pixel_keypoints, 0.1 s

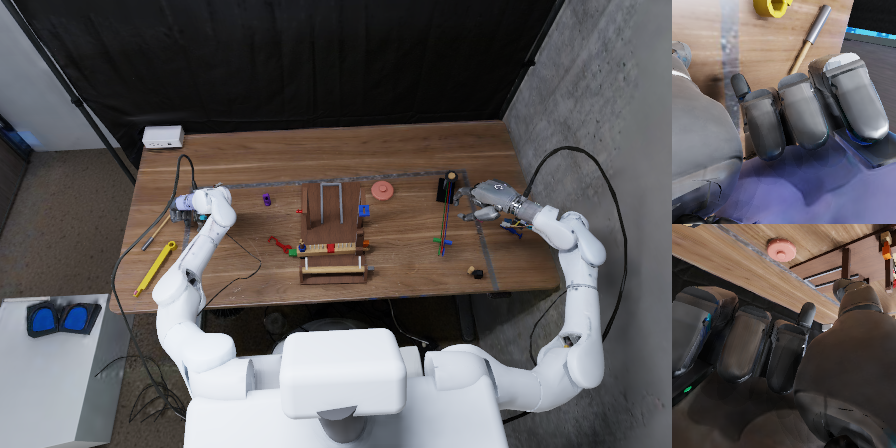R 355 -42 1203, -40 32 86, 25 94 -23, 25, tips -60 -149 236, -57 -180 235, -27 -148 136, -6 -149 133, 15 -156 127. L -496 12 1436, -18 80 57, -88 -39 27, 40, tips -57 147 230, -56 197 230, -23 156 128, -5 159 123, 14 165 116. Camera 1304, 0 -48 -87

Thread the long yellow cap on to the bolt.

R651455500619466501624491499t500499500i500500500m500500500 L352464502342503496359514496t500501500i500500500r500500500
